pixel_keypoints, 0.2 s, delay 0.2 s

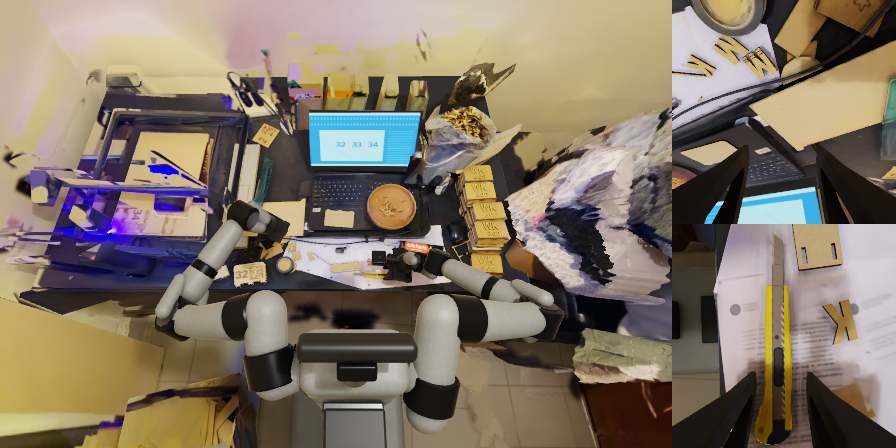R 164 159 1265, -45 39 80, 6 -89 46, 35. L -180 15 1221, 19 14 97, -87 -44 23, 48. Camera 1218, -1 -47 -88

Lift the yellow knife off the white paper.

R571557503549578509549569496 L429499500433499501453516499
